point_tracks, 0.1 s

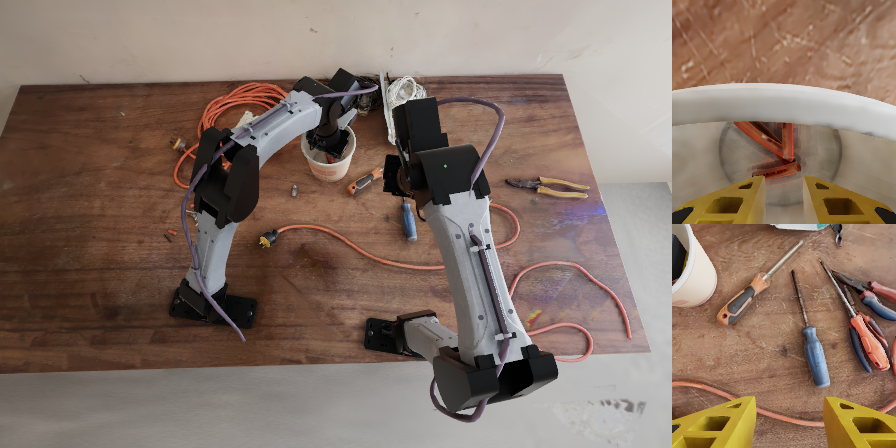R 136 -86 643, 8 -11 99, 99 14 -6, 33. L -11 -194 877, 9 17 98, 88 45 -16, 18. Camera 826, 0 -35 -94
0: (417.4, 176.9, 0.524)
1: (393.3, 177.0, 0.645)
2: (421.2, 180.6, 0.641)
10: (326.2, 128.7, 0.759)
11: (338.2, 152.5, 0.874)
12: (325.4, 146.4, 0.880)

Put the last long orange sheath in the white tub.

0: (417.5, 176.9, 0.524)
1: (393.1, 177.0, 0.645)
2: (421.5, 180.7, 0.641)
10: (318.4, 107.0, 0.682)
11: (335.8, 132.0, 0.797)
12: (321.7, 125.6, 0.803)
